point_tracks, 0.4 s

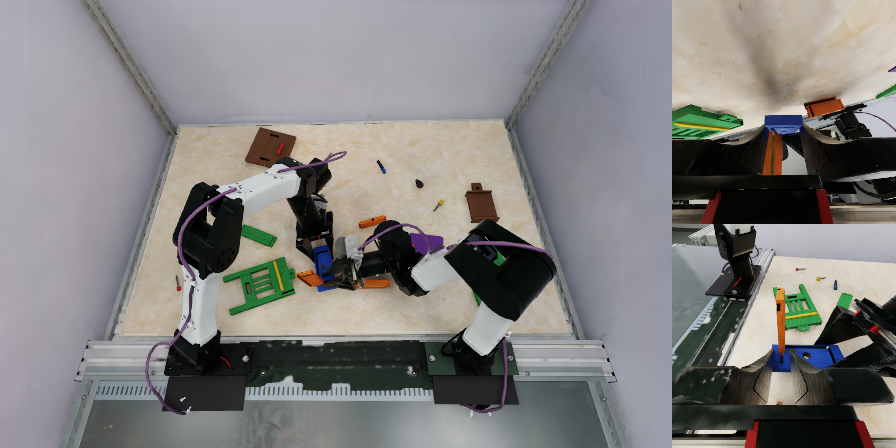R -23 134 825, -97 22 12, -13 -86 50, 23. L -34 80 880, 31 71 63, 95 -25 -19, 46. Camera 862, -3 -48 -88
0: (375.2, 269.0, 0.810)
1: (327.8, 287.6, 0.814)
2: (325.7, 270.9, 0.836)
10: (305.7, 221.6, 0.804)
11: (334.8, 251.9, 0.874)
12: (310.8, 257.8, 0.886)

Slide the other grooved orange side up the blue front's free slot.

0: (370.5, 270.5, 0.812)
1: (323.2, 288.9, 0.816)
2: (321.2, 271.9, 0.838)
10: (305.9, 221.6, 0.805)
11: (332.6, 252.4, 0.875)
12: (312.8, 257.1, 0.885)
